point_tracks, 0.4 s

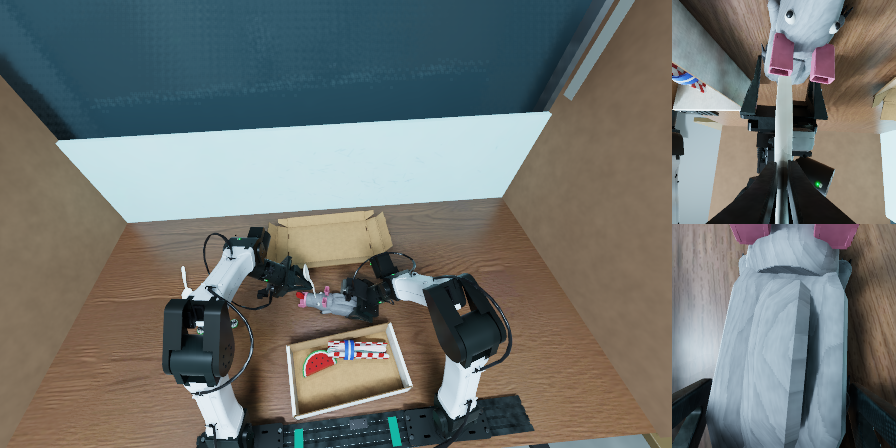R 51 261 891, -62 46 63, 11 -74 66, 75. L -79 175 791, 81 40 43, -1 -72 69, 7. Camera 872, -2 -65 -76
0: (379.0, 293.8, 0.816)
1: (350.9, 319.6, 0.860)
2: (353.0, 291.8, 0.923)
10: (269.8, 271.8, 0.739)
11: (308.6, 281.2, 0.800)
12: (308.1, 289.6, 0.781)

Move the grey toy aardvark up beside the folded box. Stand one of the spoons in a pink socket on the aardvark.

0: (378.9, 292.7, 0.813)
1: (350.8, 312.1, 0.870)
2: (352.1, 296.3, 0.906)
10: (269.8, 272.3, 0.742)
11: (308.4, 283.0, 0.800)
12: (308.0, 289.1, 0.786)
